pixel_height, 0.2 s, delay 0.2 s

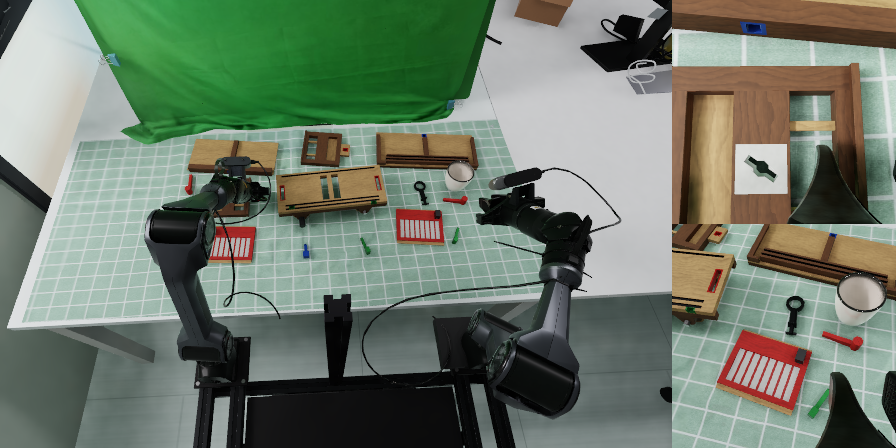R 343 717 448, -22 67 71, 96 0 30, 23. L -246 920 602, -1 87 50, 100 -1 3, 38. Camera 951, 1 88 48, 100 -1 0

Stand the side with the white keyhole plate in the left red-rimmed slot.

R490202234500500500501 L248193019500499500501
